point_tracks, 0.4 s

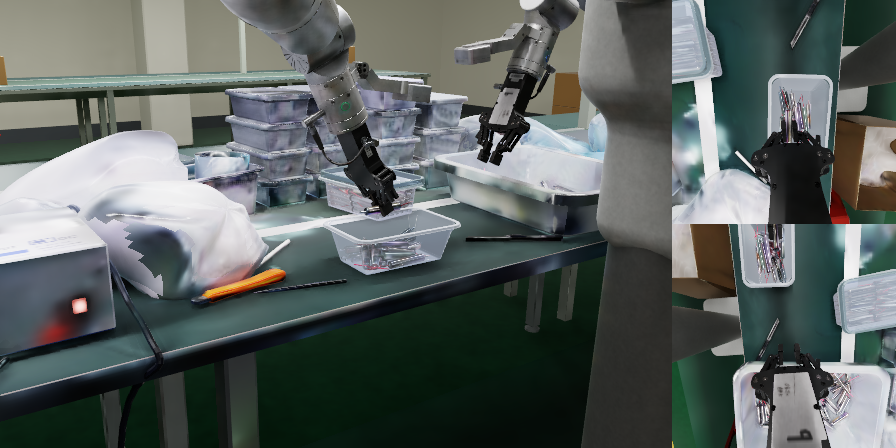R 250 -113 1028, -36 93 5, -51 -24 83, 20. L 66 -27 918, 36 79 50, 55 25 -79, 10. Camera 315, 0 -96 -28
0: (519.2, 84.1, 1.022)
1: (499.9, 155.9, 1.011)
2: (482.4, 152.2, 1.044)
10: (352.9, 133.6, 0.858)
11: (388.4, 207.3, 0.906)
12: (375.7, 202.6, 0.930)

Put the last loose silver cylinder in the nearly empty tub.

0: (519.2, 84.1, 1.022)
1: (499.9, 155.9, 1.011)
2: (482.4, 152.2, 1.045)
10: (361.4, 159.4, 0.863)
11: (398.8, 233.9, 0.902)
12: (382.8, 226.6, 0.935)
